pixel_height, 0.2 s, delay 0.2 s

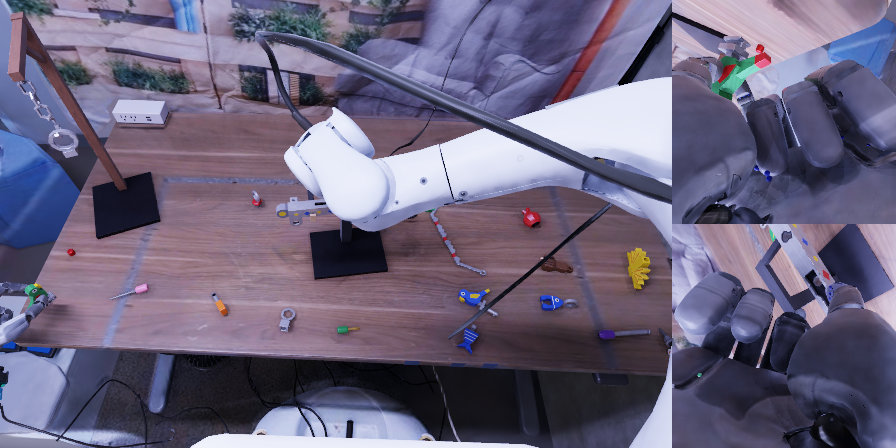R 13 594 494, 46 89 4, 11 -1 -99, 34, tips -51 -142 240, -47 -183 239, -19 -135 143, 4 -133 146, 21 -137 140. L -593 788 388, 39 67 63, -85 1 52, 11, tips -75 156 213, -77 177 215, -35 141 113, -14 141 109, 7 145 107. Camera 881, 0 81 58, 100 0 0

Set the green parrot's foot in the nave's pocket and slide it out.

R357189300497503517502t500500500i500500500 L053290119510506492489i500500500
